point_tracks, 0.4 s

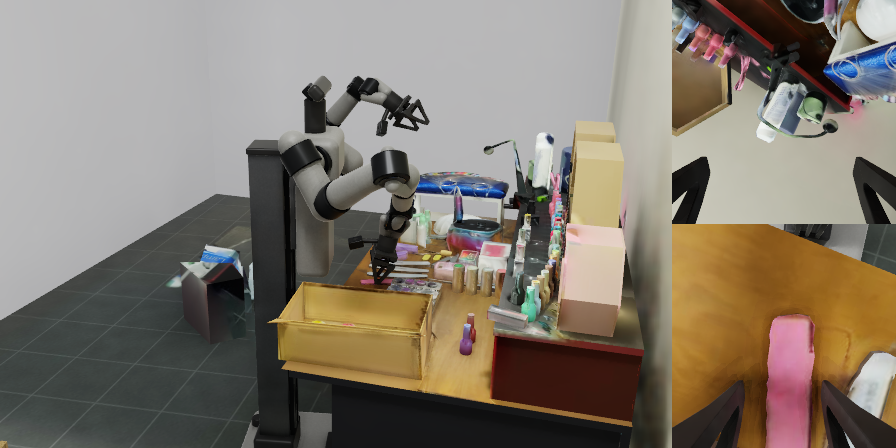R 120 154 2113, -24 92 32, -3 -34 94, 48. L 260 -307 2243, 79 59 14, -24 8 97, 89. Base. Camera 890, 0 -94 -34
0: (388.0, 239.6, 2.075)
1: (378.2, 281.9, 2.081)
2: (376.2, 272.3, 2.146)
10: (390.0, 100.4, 2.226)
11: (414.2, 128.2, 2.296)
12: (426.7, 120.6, 2.190)
base: (0.000, 0.000, 0.000)

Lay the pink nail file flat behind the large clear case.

0: (388.0, 241.3, 2.076)
1: (378.2, 283.6, 2.083)
2: (376.3, 274.0, 2.147)
10: (390.0, 100.4, 2.226)
11: (414.3, 128.2, 2.296)
12: (426.7, 120.6, 2.190)
base: (0.000, 0.000, 0.001)
